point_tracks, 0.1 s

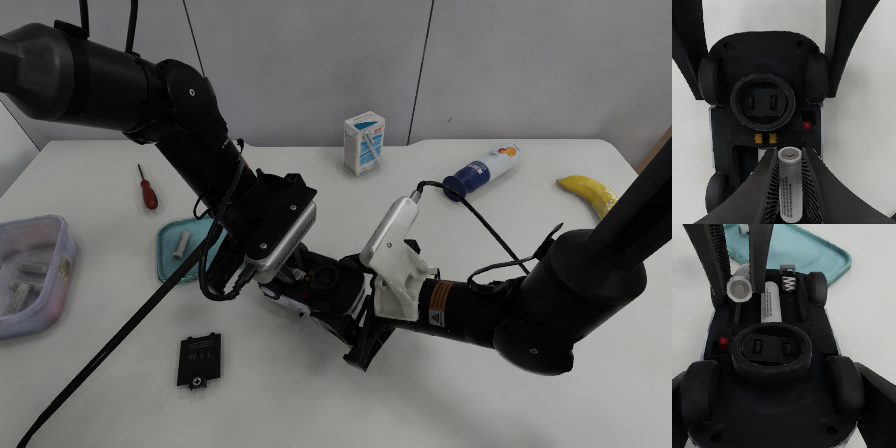R 3 83 458, -76 -1 65, 47 -71 52, 80. L -56 53 440, 39 69 61, -46 72 -52, 13. Camera 465, 1 -66 -75
0: (425.6, 305.0, 0.379)
1: (318.5, 323.8, 0.432)
2: (355.4, 259.6, 0.484)
10: (234.0, 194.2, 0.367)
11: (282.1, 278.7, 0.432)
12: (296.3, 257.6, 0.449)

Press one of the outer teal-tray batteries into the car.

0: (425.6, 305.0, 0.379)
1: (326.8, 309.3, 0.442)
2: (348.4, 271.7, 0.473)
10: (235.1, 194.9, 0.367)
11: (285.8, 275.7, 0.434)
12: (294.7, 262.8, 0.445)
